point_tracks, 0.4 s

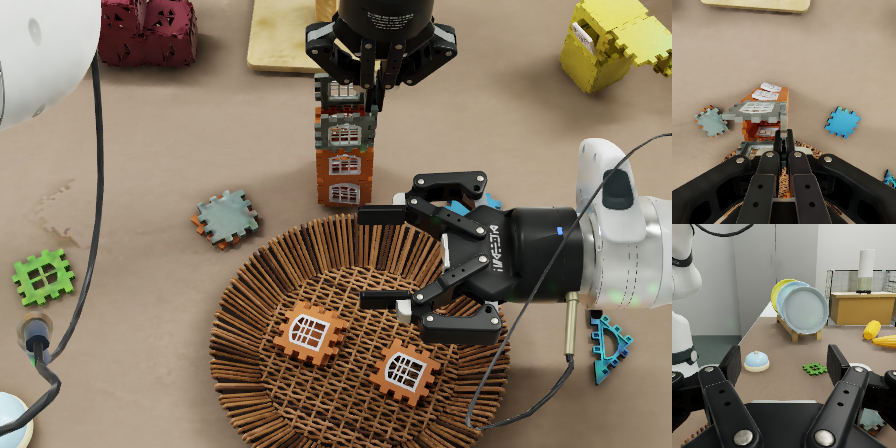R 22 26 774, -100 1 0, -1 -86 51, 72. L 34 -116 900, -5 50 86, 100 1 5, 6. Camera 867, 0 -51 -86
0: (518.7, 255.3, 0.774)
1: (366.2, 310.2, 0.750)
2: (363.2, 206.7, 0.797)
10: (386.3, 4.2, 0.797)
11: (388.2, 96.6, 0.901)
12: (359.6, 96.1, 0.899)

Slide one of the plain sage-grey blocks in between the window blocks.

0: (518.8, 255.1, 0.774)
1: (366.5, 310.3, 0.750)
2: (363.3, 206.5, 0.797)
10: (386.2, 5.6, 0.794)
11: (385.6, 97.9, 0.898)
12: (363.4, 97.5, 0.898)
